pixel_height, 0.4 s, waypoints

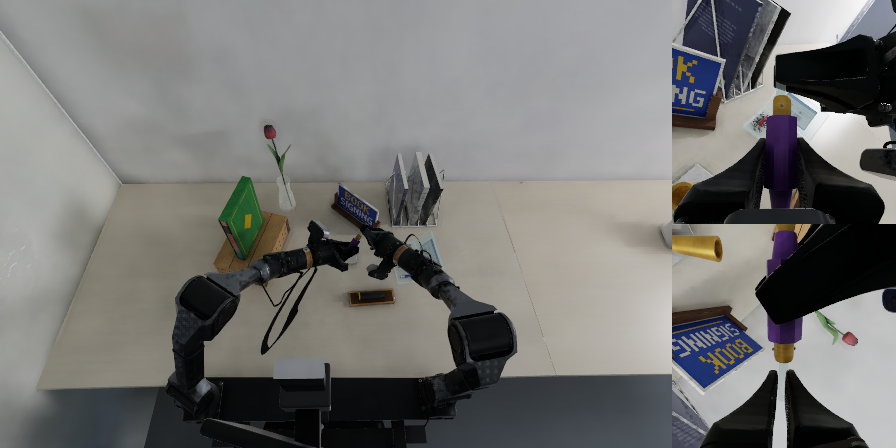R 94 841 504, -59 33 73, -60 -79 -13, 7. L 55 879 466, 88 30 37, 47 -45 -76, 22. Camera 1043, 1 85 53, 100 -1 0

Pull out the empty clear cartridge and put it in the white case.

R368228206501502500493 L352248163500500500478
